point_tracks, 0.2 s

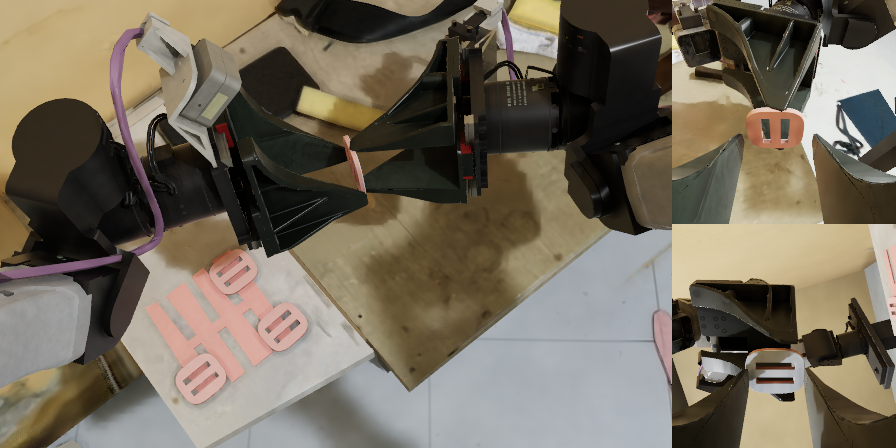R 27 -52 604, -98 4 18, 17 63 76, 41. L 3 -40 601, 95 -30 6, 26 69 -68, 51. Camera 708, -9 -41 -91
0: (528.3, 148.1, 0.582)
1: (365.0, 129.2, 0.581)
2: (375.5, 183.9, 0.627)
10: (191.8, 218.9, 0.594)
11: (352.8, 203.2, 0.577)
12: (329.1, 144.5, 0.625)

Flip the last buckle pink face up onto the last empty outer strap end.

0: (528.3, 148.0, 0.582)
1: (365.6, 132.2, 0.583)
2: (375.0, 181.3, 0.625)
10: (193.3, 212.9, 0.591)
11: (355.1, 195.6, 0.574)
12: (330.8, 137.5, 0.621)
